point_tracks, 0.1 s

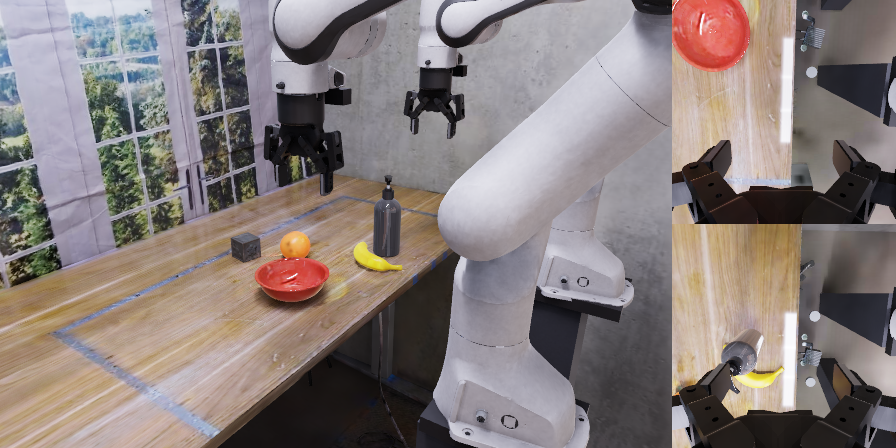R 233 -219 1264, 1 93 36, 82 20 -53, 85. L -55 -62 871, 1 94 35, 83 19 -53, 85. Camera 569, 0 -93 -36
0: (435.4, 82.5, 1.221)
1: (412.8, 131.2, 1.292)
2: (452.7, 136.0, 1.236)
10: (301.2, 114.1, 0.829)
11: (329.0, 191.8, 0.843)
12: (279.2, 182.0, 0.899)

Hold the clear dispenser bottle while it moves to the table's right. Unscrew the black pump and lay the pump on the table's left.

0: (434.2, 82.5, 1.225)
1: (412.8, 131.6, 1.296)
2: (451.9, 135.6, 1.236)
10: (301.9, 112.2, 0.836)
11: (324.8, 187.9, 0.856)
12: (285.1, 181.3, 0.898)
